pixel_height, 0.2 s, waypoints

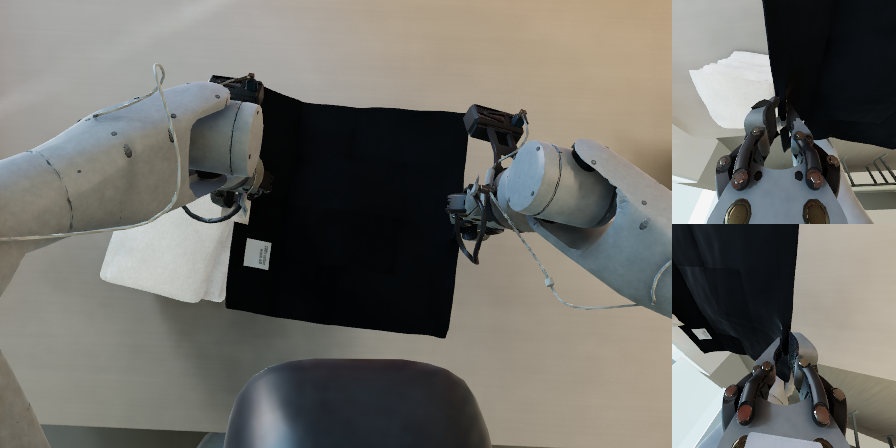R 163 1080 195, -31 95 5, 94 31 -14, 9. L -123 1081 233, 3 100 -1, 99 -3 -14, 9. Camera 1271, 0 99 17, 100 0 0

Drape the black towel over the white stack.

R443219198500500503491 L228186197501501501491
